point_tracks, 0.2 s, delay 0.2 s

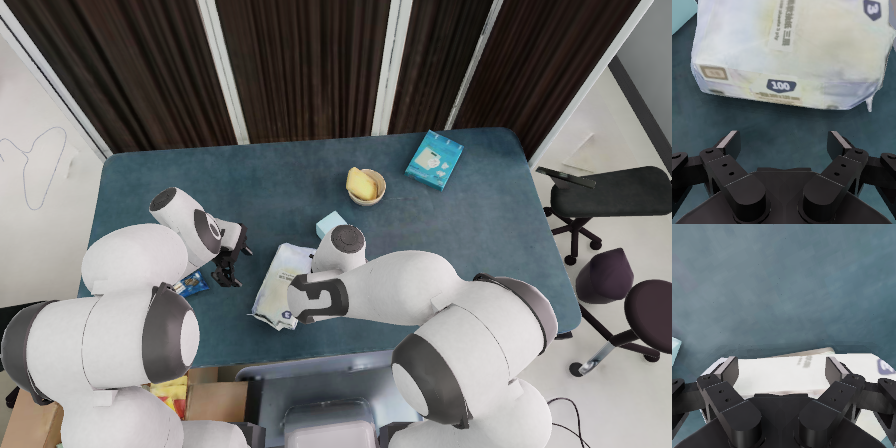R -51 162 1162, -23 40 89, -33 83 -46, 85. L -249 119 1166, 35 53 78, -20 85 -49, 85. Camera 1179, 1 -46 -89
0: (326.4, 270.5, 1.056)
1: (323.8, 267.3, 1.186)
2: (310.1, 302.3, 1.138)
10: (218.2, 246.8, 1.073)
11: (237.3, 286.5, 1.140)
12: (249.0, 251.3, 1.191)

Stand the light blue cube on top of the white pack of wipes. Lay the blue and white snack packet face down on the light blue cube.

0: (335.4, 258.5, 1.007)
1: (331.0, 257.8, 1.137)
2: (322.6, 295.3, 1.087)
10: (193.5, 255.7, 1.062)
11: (214.0, 292.9, 1.138)
12: (217.7, 256.7, 1.190)
